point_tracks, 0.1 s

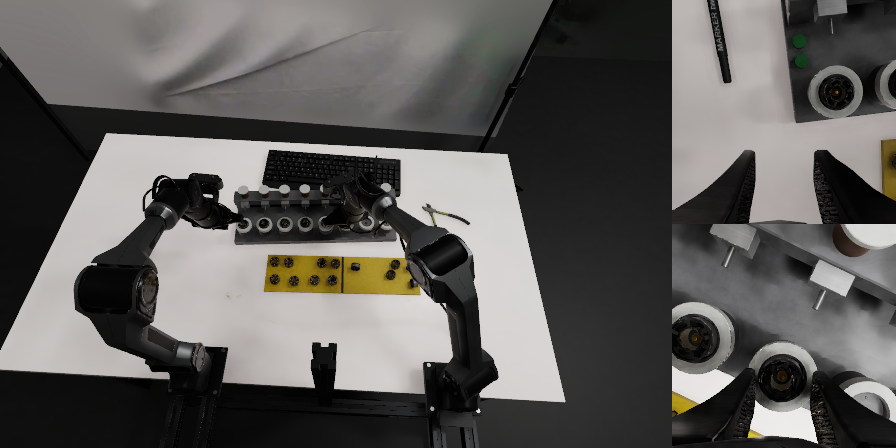R 32 -11 1041, -12 28 95, 91 -35 22, 33. L -307 -1 970, 1 27 96, 99 9 -4, 33. Camera 983, 2 -50 -86
0: (354.8, 205.7, 0.927)
1: (338.8, 223.3, 1.035)
2: (355.9, 216.6, 1.047)
10: (201.6, 209.5, 0.855)
11: (228.1, 224.7, 0.970)
12: (207.9, 222.8, 0.971)

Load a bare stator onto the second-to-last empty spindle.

0: (359.0, 205.0, 0.905)
1: (342.4, 222.7, 1.014)
2: (359.7, 216.2, 1.025)
10: (201.6, 209.5, 0.855)
11: (228.1, 224.7, 0.970)
12: (208.1, 222.8, 0.972)
